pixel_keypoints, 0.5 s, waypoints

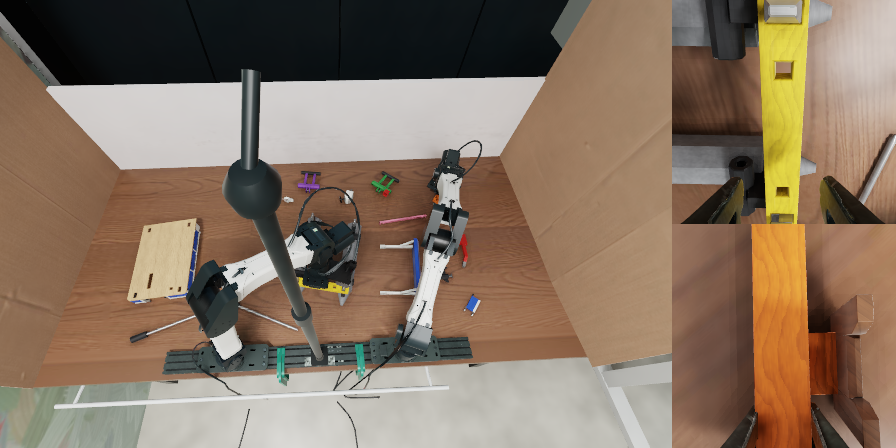R 418 -128 1223, 30 11 95, 77 56 -31, 24. L -50 161 917, -1 51 86, -16 85 -50, 40. Camera 1010, 0 -52 -86

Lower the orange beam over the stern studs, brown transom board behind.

R608431466605440467609443474 L478558500478599497481566503
